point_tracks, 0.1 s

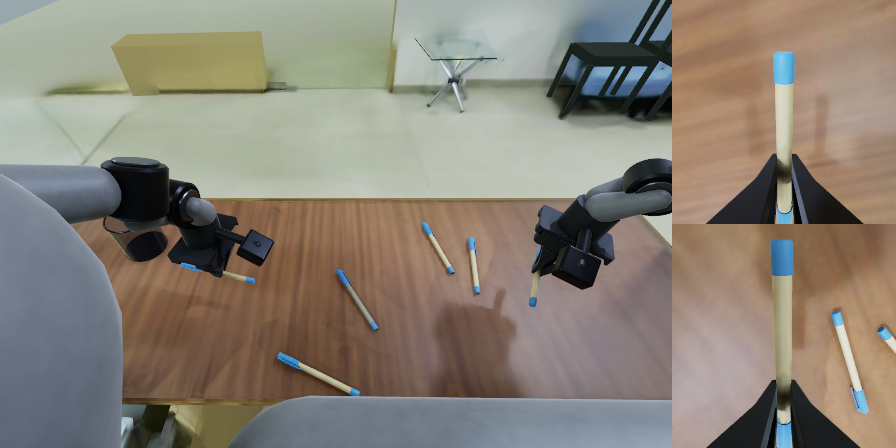R 337 73 548, -18 71 68, -84 -47 26, 8. L -206 81 581, -1 69 72, -26 70 -67, 9. Base. Camera 538, 0 -70 -72
0: (591.2, 215.5, 0.466)
1: (548.5, 272.5, 0.544)
2: (531.5, 264.0, 0.551)
10: (198.4, 222.5, 0.494)
11: (214.0, 276.6, 0.571)
12: (222.1, 263.8, 0.590)
base: (0.000, 0.000, 0.000)

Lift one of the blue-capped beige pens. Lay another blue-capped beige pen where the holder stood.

0: (572.9, 204.4, 0.458)
1: (521.9, 261.5, 0.536)
2: (510.9, 253.6, 0.542)
10: (203.3, 200.0, 0.529)
11: (219.0, 252.5, 0.608)
12: (224.3, 244.5, 0.622)
